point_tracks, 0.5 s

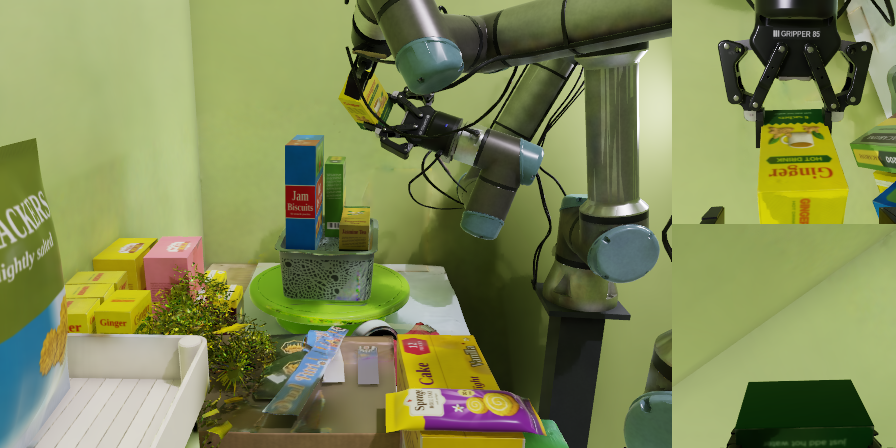R 75 -221 1126, -90 -37 24, -42 88 -21, 62. L 52 -261 1007, -7 21 97, -41 89 -22, 88. Camera 503, 1 -96 -28
0: (432.9, 130.2, 1.097)
1: (383.2, 92.1, 1.135)
2: (366.2, 127.8, 1.117)
10: (375.1, 36.8, 0.890)
11: (353.6, 99.3, 0.995)
12: (378.0, 47.8, 1.019)

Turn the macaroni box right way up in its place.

0: (432.9, 130.0, 1.097)
1: (383.2, 91.9, 1.134)
2: (366.2, 127.6, 1.117)
10: (369.4, 60.6, 0.949)
11: (350.3, 116.0, 1.056)
12: (372.1, 65.6, 1.077)
